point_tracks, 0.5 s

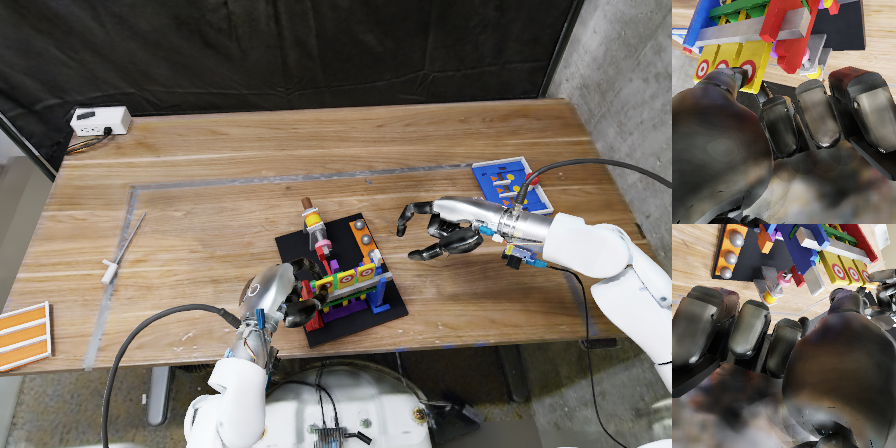R 126 35 746, -72 56 42, 31 79 -53, 36, tips -20 -143 240, -18 -188 241, 3 -143 142, 23 -147 143, 40 -148 124. L -22 104 758, 65 6 76, -48 -74 48, 7, tips -38 158 227, -39 173 227, -19 151 138, 1 153 133, 18 163 120. Camera 875, 0 -55 -83
0: (466.1, 204.5, 0.695)
1: (402.0, 231.2, 0.761)
2: (414.6, 257.3, 0.731)
3: (-0.020, -0.143, 0.240)
4: (-0.018, -0.188, 0.241)
5: (0.003, -0.143, 0.142)
6: (0.023, -0.147, 0.143)
7: (0.040, -0.148, 0.124)
10: (272.3, 285.4, 0.667)
11: (320.3, 276.3, 0.765)
12: (327.4, 288.5, 0.752)
13: (-0.038, 0.158, 0.227)
14: (-0.039, 0.173, 0.227)
15: (-0.019, 0.151, 0.138)
16: (0.001, 0.153, 0.133)
17: (0.018, 0.163, 0.120)

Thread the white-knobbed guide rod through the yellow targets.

0: (466.1, 204.5, 0.695)
1: (401.8, 230.8, 0.761)
2: (414.8, 257.8, 0.731)
4: (-0.018, -0.187, 0.241)
10: (273.0, 285.4, 0.669)
11: (318.9, 273.3, 0.770)
12: (330.0, 292.3, 0.750)
13: (-0.041, 0.151, 0.230)
14: (-0.041, 0.178, 0.230)
